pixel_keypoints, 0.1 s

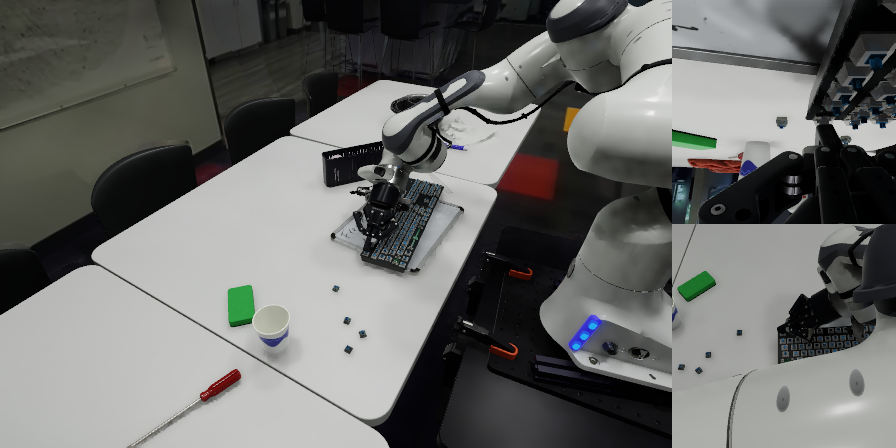R 79 59 971, -34 92 -18, 90 27 -33, 2. Camera 689, -2 -80 -60

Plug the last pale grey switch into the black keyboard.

R548474503530534497535537500
